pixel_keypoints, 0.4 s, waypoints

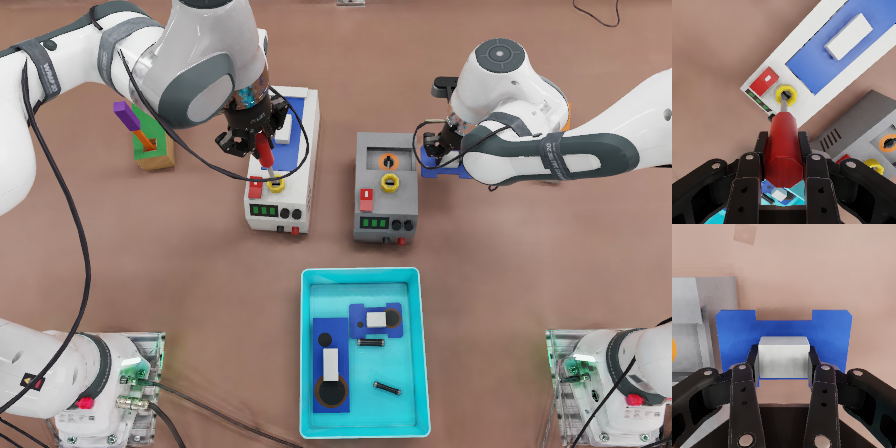R 243 -138 1023, 1 32 95, 100 3 -2, 41. L -132 -137 851, 4 35 94, 75 -63 20, 27. Camera 1054, -1 -32 -95

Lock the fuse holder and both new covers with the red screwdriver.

R626363500607405500617405501 L418332516434384511426393517
